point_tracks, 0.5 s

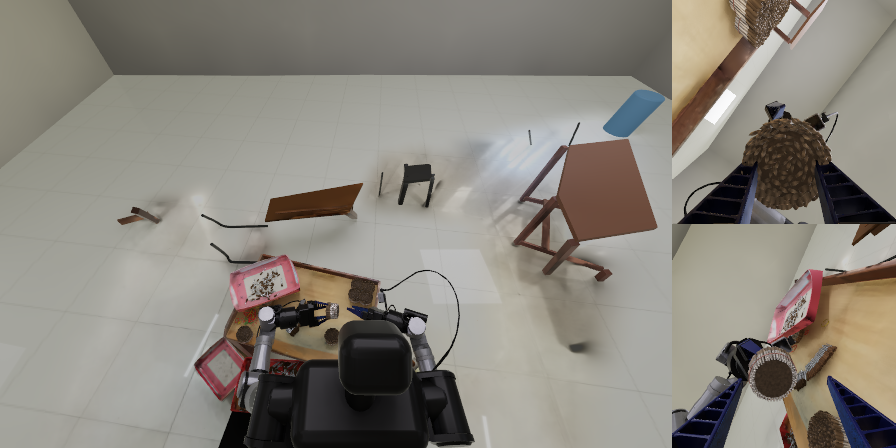R 70 374 1158, -89 -26 37, 32 20 93, 83. L -22 391 1168, 96 -11 24, -5 -97 -24, 48. Camera 1333, 1 -62 -79
0: (377.2, 318.2, 1.114)
1: (348.4, 308.9, 1.110)
2: (354.6, 306.5, 1.205)
10: (304.7, 315.8, 1.139)
11: (330.7, 303.8, 1.160)
12: (331.6, 317.3, 1.176)

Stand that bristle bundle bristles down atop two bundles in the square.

0: (376.4, 320.4, 1.113)
1: (348.3, 310.0, 1.104)
2: (353.3, 307.9, 1.202)
10: (307.8, 315.1, 1.144)
11: (333.5, 303.5, 1.160)
12: (334.9, 314.8, 1.173)
